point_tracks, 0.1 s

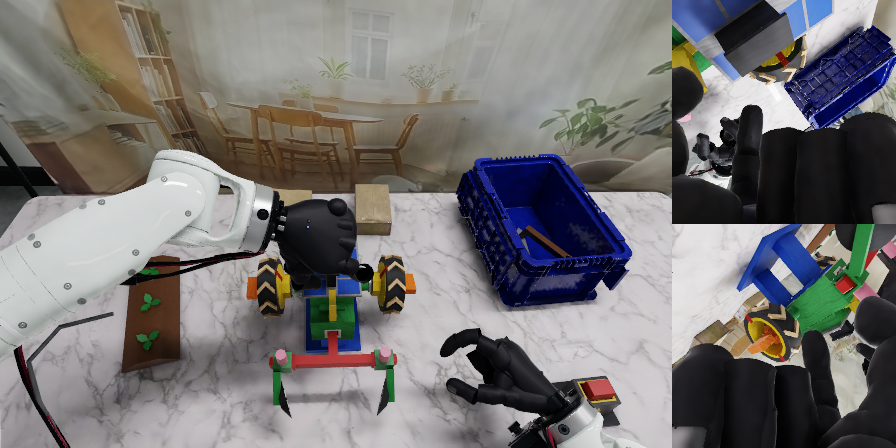R 169 212 610, -100 7 1, 5 75 -66, 30, tips -18 -137 198, -6 -170 192, -30 -137 94, -13 -136 82, 2 -128 80. L -3 71 596, 6 64 77, 97 -23 12, 39, tips -39 142 189, -27 181 185, -29 139 86, -18 136 76, 1 130 70. Camera 715, 0 -68 -73
0: (532.2, 362.4, 0.609)
1: (446.7, 351.7, 0.627)
2: (454.6, 385.2, 0.594)
3: (-0.018, -0.137, 0.198)
4: (-0.006, -0.170, 0.192)
5: (-0.030, -0.137, 0.094)
6: (-0.013, -0.136, 0.082)
7: (0.002, -0.128, 0.080)
10: (328.1, 219.4, 0.504)
11: (353.6, 268.6, 0.599)
12: (314.2, 278.6, 0.592)
13: (-0.039, 0.142, 0.189)
14: (-0.027, 0.181, 0.185)
15: (-0.029, 0.139, 0.086)
16: (-0.018, 0.136, 0.076)
17: (0.001, 0.130, 0.070)

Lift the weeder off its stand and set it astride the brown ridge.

0: (532.0, 362.7, 0.609)
1: (446.3, 350.8, 0.628)
2: (454.8, 386.8, 0.592)
3: (-0.017, -0.137, 0.198)
4: (-0.006, -0.169, 0.191)
10: (332.1, 210.3, 0.512)
11: (354.6, 263.6, 0.606)
12: (312.7, 271.6, 0.598)
13: (-0.039, 0.143, 0.188)
14: (-0.027, 0.181, 0.184)
